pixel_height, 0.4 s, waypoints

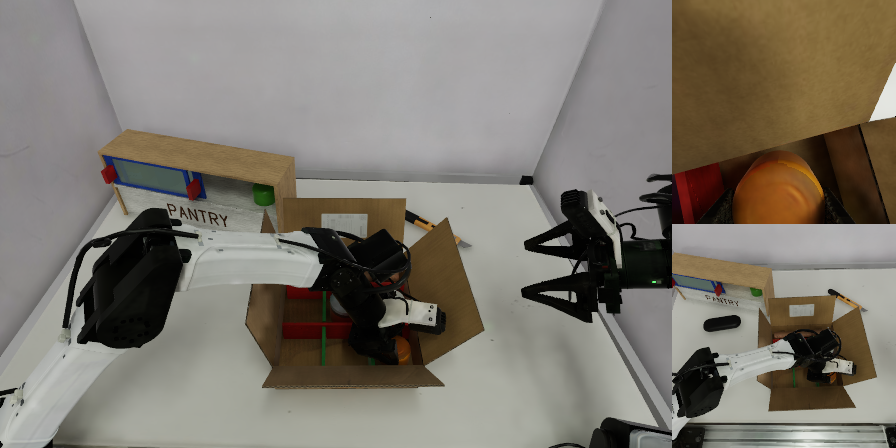R 269 404 367, -85 42 32, -35 0 -94, 85. L 112 629 383, 50 86 -13, -24 0 -97, 52. Camera 678, 1 67 74, 100 -2 0

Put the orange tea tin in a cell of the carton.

R534267274500500500501 L394348049499500501515
